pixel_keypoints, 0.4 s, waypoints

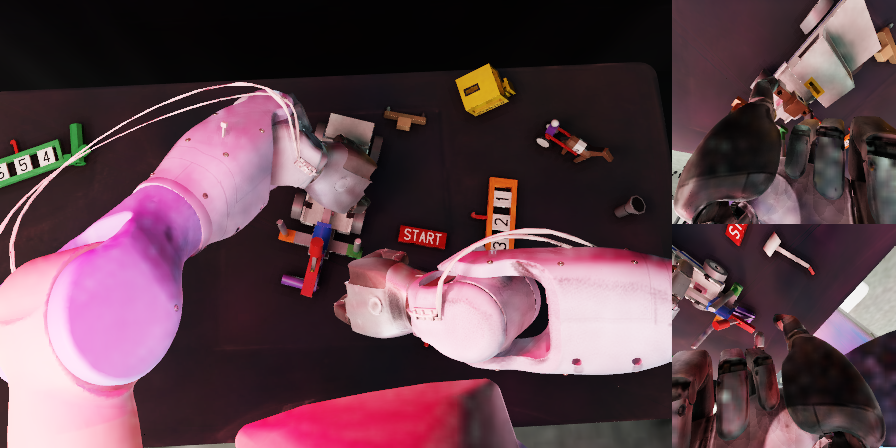R 54 99 770, 4 -4 100, 96 28 -3, 28, tips -52 -70 199, -48 -106 199, -28 -75 101, -8 -76 93, 11 -84 84. L -3 -64 894, -1 -17 98, 97 25 6, 65, tips -56 58 198, -56 138 198, -28 79 97, -7 80 91, 12 87 82. Camera 946, 0 -20 -98

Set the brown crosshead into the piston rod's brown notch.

R543639500521603500560621500t500499500i500501500 L498453507510444505484433507t500500500i500500500m500500500r500500500
